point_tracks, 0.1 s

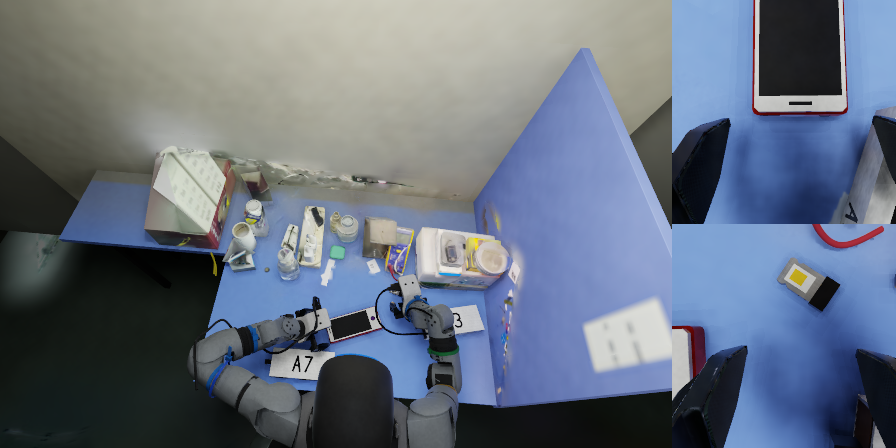R 196 233 990, -11 4 99, 98 -18 11, 61. L -37 298 949, 58 24 78, 28 83 -47, 81. Camera 1026, 2 -50 -87
0: (416.9, 311.9, 0.871)
1: (389.6, 306.0, 0.986)
2: (415.9, 300.3, 0.995)
10: (293.9, 329.7, 0.855)
11: (327.6, 347.8, 0.925)
12: (318.1, 312.6, 0.973)

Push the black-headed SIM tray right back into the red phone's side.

0: (413.2, 309.7, 0.875)
1: (387.5, 302.3, 0.992)
2: (414.9, 299.5, 0.997)
10: (293.9, 329.8, 0.855)
11: (327.7, 347.9, 0.925)
12: (318.0, 312.5, 0.973)
